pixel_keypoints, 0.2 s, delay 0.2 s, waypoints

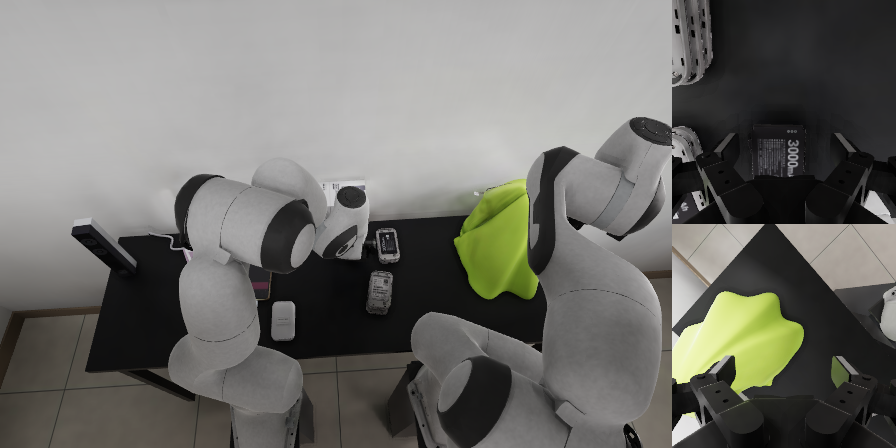R 487 25 883, 4 50 86, -65 67 -36, 85. L 45 93 1229, 3 48 88, -100 -7 7, 80. Camera 1129, -2 -52 -85

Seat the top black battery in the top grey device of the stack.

R748473500731493500710541500 L517515501503539502531542501
